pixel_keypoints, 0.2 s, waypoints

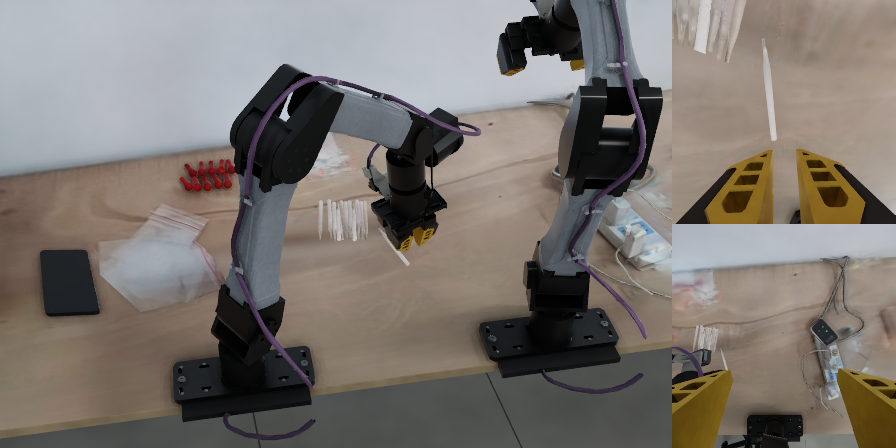R 315 -242 1295, -8 36 93, 99 -10 12, 93. L 122 28 1380, 11 68 72, 90 -38 22, 16. Camera 972, 0 -76 -65

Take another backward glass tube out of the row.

R731195500 L547418490560493490544502493
